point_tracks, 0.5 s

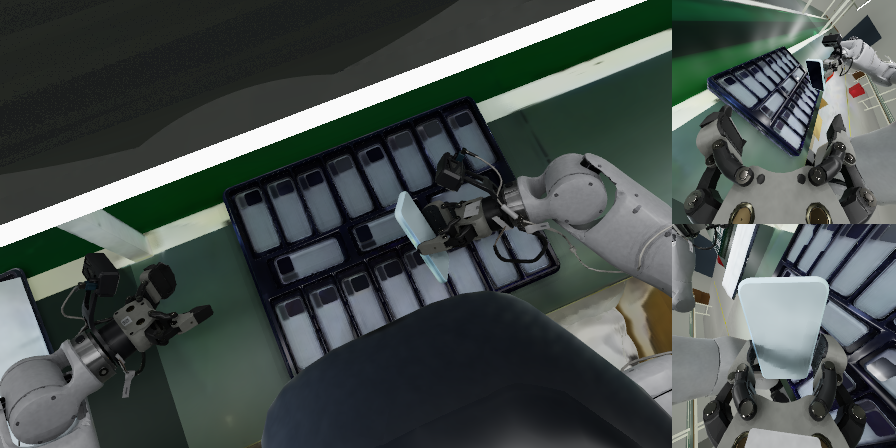R 150 19 871, -84 30 45, 24 -54 81, 82. L -219 97 779, 73 -56 40, 64 34 -69, 117. Camera 1015, 0 -24 -97
0: (492.6, 213.4, 0.817)
1: (420.6, 252.5, 0.830)
2: (426.7, 219.1, 0.912)
10: (122.2, 338.0, 0.730)
11: (213.9, 307.5, 0.732)
12: (173.7, 269.3, 0.826)

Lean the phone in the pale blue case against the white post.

0: (461.4, 221.2, 0.815)
1: (390.5, 256.8, 0.817)
2: (391.4, 229.7, 0.886)
10: (141.6, 322.9, 0.741)
11: (230.7, 298.7, 0.728)
12: (198.3, 258.4, 0.830)
